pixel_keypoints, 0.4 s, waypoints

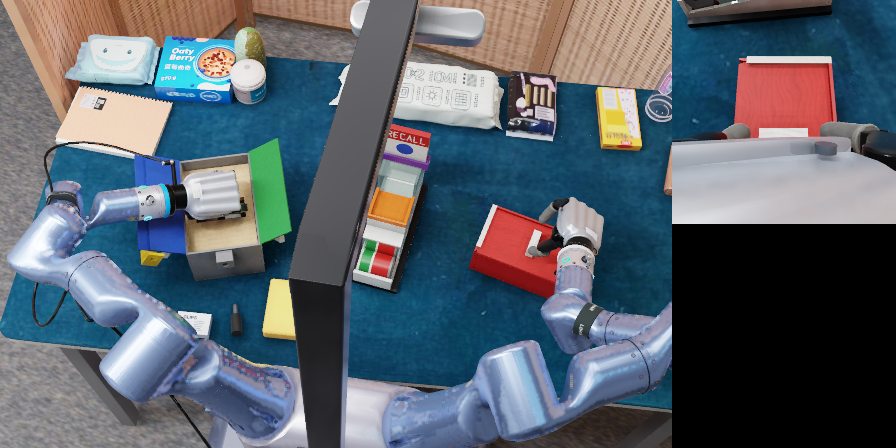R 370 19 1520, -58 14 80, 41 -80 43, 54, tips -23 70 136, -29 141 136, -29 83 76, -47 87 73, -63 88 64. L -220 -24 1593, 0 42 91, 99 -13 6, 13, tips 32 91 130, 37 124 129, 36 85 76, 53 87 71, 71 91 66. Camera 1463, 0 -48 -87

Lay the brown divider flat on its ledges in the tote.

R756503500695543499709490501t500500500i500500500m500500500r500500500l500500500 L376438501396479501372484500t500497501i500504501
